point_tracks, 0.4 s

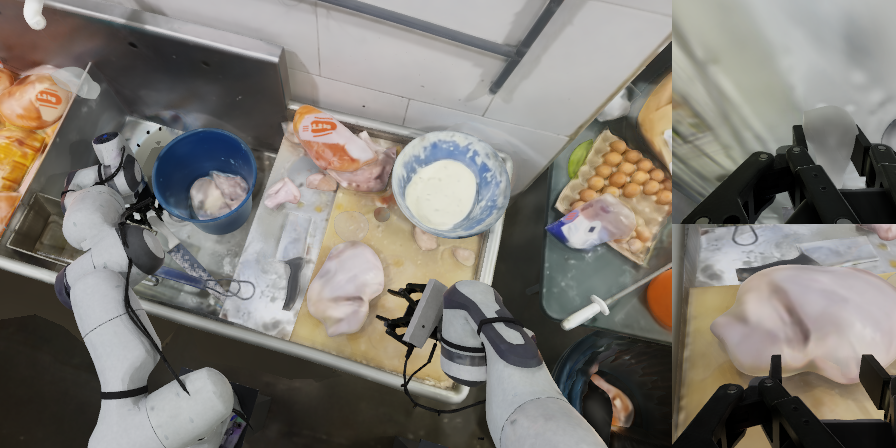R 115 185 1131, -69 -13 71, 43 -86 27, 60. L -570 -3 1564, 11 67 74, 70 -58 42, 35. Camera 1518, 0 -30 -95
0: (429.7, 319.1, 1.046)
1: (379.1, 321.2, 1.121)
2: (393.3, 289.6, 1.142)
10: (140.0, 196.3, 1.475)
11: (162.5, 218.2, 1.575)
12: (147.6, 228.3, 1.552)

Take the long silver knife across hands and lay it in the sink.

0: (430.2, 319.1, 1.046)
1: (379.6, 321.2, 1.121)
2: (393.9, 289.4, 1.143)
10: (141.6, 196.4, 1.480)
11: (167.1, 215.9, 1.585)
12: (147.4, 229.8, 1.555)
